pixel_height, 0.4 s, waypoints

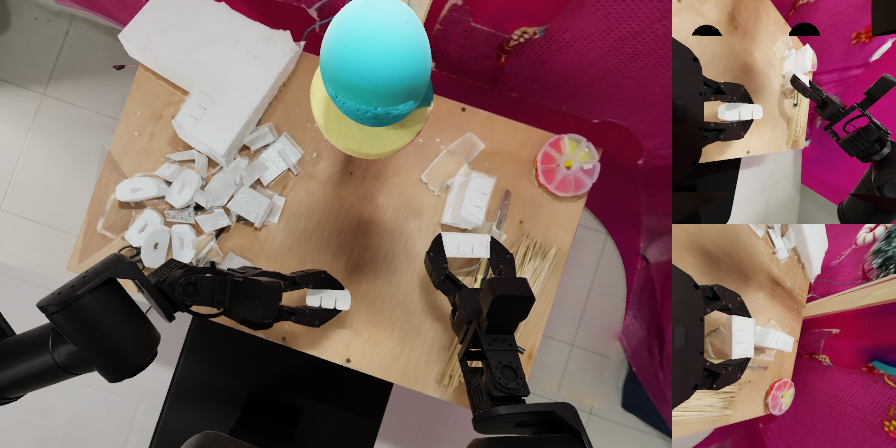R 205 684 -2, 2 71 71, 100 0 -2, 74. L -8 677 -95, 76 64 -10, -12 0 -99, 28. Camera 749, 0 100 4, 100 0 0

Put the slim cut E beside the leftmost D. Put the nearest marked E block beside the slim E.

R463241065500500500487 L304309061500514501486
